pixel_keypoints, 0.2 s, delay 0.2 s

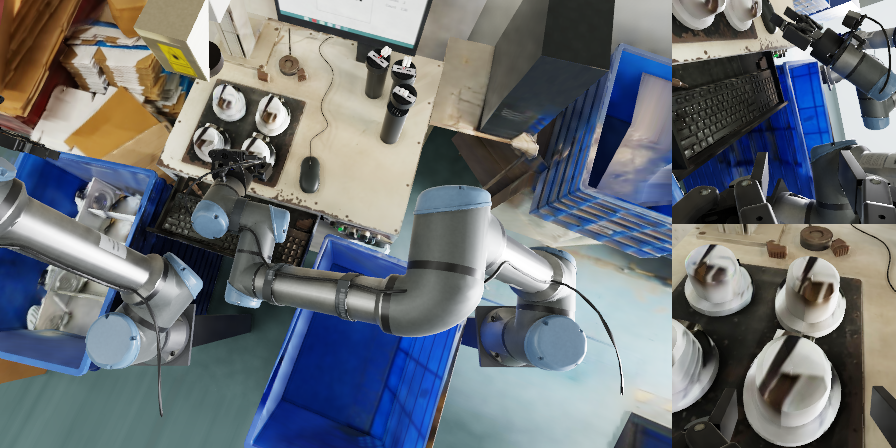R -244 -184 940, 5 -59 81, 100 6 -2, 88. L -667 -162 781, 88 35 32, 30 11 -95, 50. Camera 979, 0 -24 -97

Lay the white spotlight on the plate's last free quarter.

R398460450392422455432427455 L154362500206394496223398504
